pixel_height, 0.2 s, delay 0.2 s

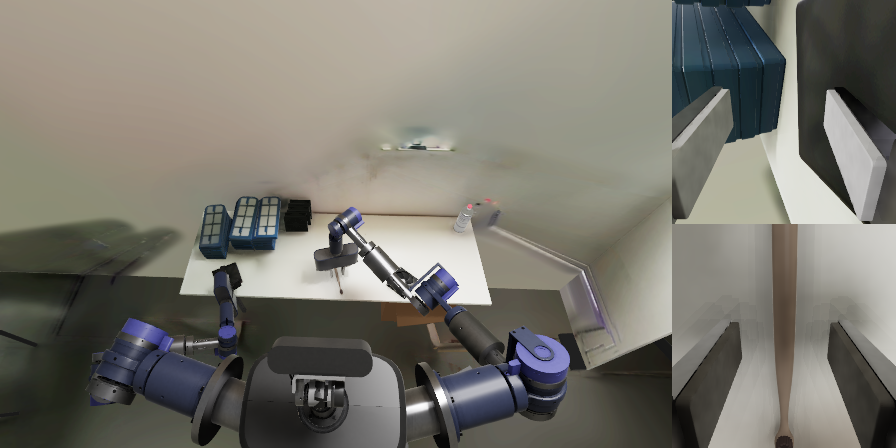R -12 1297 639, 1 100 0, 98 -1 22, 38. L -448 1284 635, -28 38 88, 12 93 -36, 41. Camera 1322, -1 83 56, 100 1 0

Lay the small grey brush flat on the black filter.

R337273022500500500499 L225273037500499500499
